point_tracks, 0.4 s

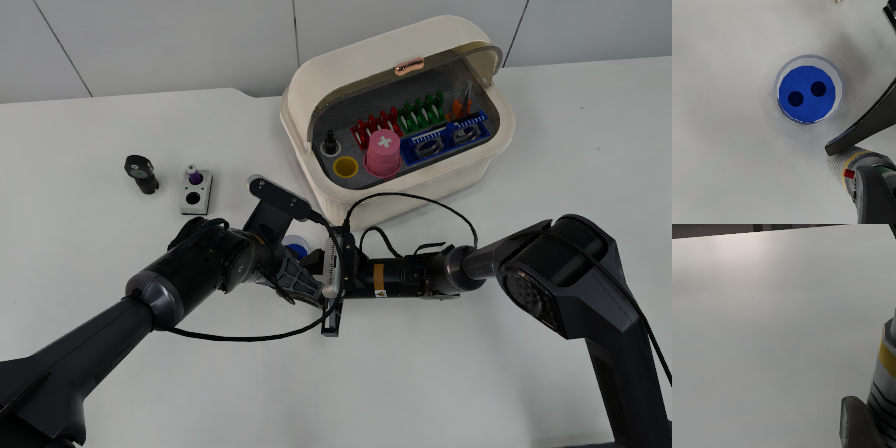R -73 85 866, -96 6 27, 7 -89 44, 29. L -76 51 794, 20 9 98, 86 46 -21, 16. Camera 896, 0 -44 -90
0: (365.5, 278.0, 0.834)
1: (285.5, 296.5, 0.855)
2: (288.9, 265.8, 0.877)
10: (250.7, 258.5, 0.677)
11: (291.5, 267.2, 0.790)
12: (269.6, 254.9, 0.798)

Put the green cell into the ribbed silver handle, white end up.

0: (365.9, 277.1, 0.833)
1: (286.0, 292.1, 0.856)
2: (288.7, 267.7, 0.873)
10: (248.9, 261.2, 0.682)
11: (288.9, 266.9, 0.796)
12: (270.2, 256.6, 0.803)
